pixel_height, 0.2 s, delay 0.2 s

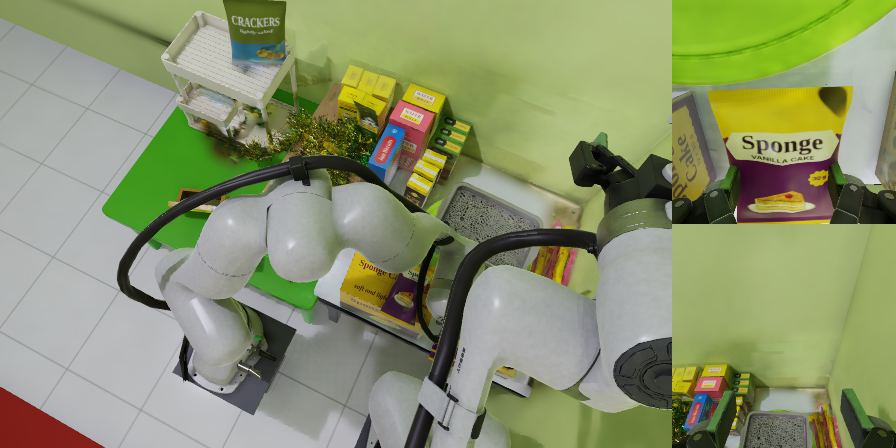R 379 498 305, 39 42 82, 90 0 -43, 91. L 315 1196 196, -2 100 1, 91 3 -42, 72. Camera 1239, 0 92 39, 100 0 0

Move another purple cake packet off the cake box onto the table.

R636153742500500500500 L460336045499498497499
